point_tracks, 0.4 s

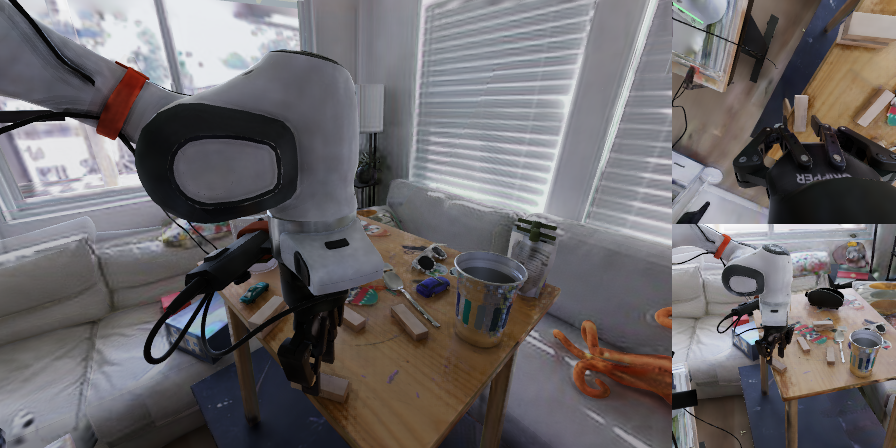R -22 183 383, 0 93 38, 34 -36 87, 46. Camera 355, -3 -92 -38
0: (316.1, 289.0, 0.337)
1: (307.5, 391.6, 0.354)
2: (328.3, 350.6, 0.412)

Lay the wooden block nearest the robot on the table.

0: (313.5, 300.8, 0.349)
1: (307.5, 398.8, 0.367)
2: (327.4, 357.7, 0.424)
